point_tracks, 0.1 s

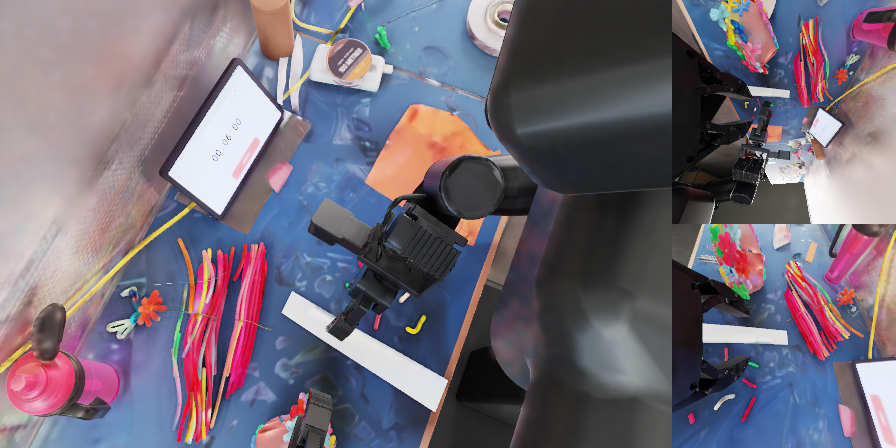R 12 139 877, -35 46 82, 44 -69 58, 77. L -28 226 658, 14 -45 88, 34 -82 -47, 42. Camera 949, 0 -30 -96
0: (374.1, 283.0, 0.779)
1: (330.3, 335.6, 0.849)
2: (356.3, 288.1, 0.905)
10: (291.6, 501.3, 0.552)
11: (321.3, 394.6, 0.643)
12: (304.7, 428.4, 0.672)

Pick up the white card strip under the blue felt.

0: (371.9, 291.1, 0.779)
1: (328.7, 343.5, 0.848)
2: (355.0, 296.3, 0.904)
10: (296.8, 503.0, 0.553)
11: (327.4, 397.1, 0.645)
12: (311.3, 430.4, 0.673)
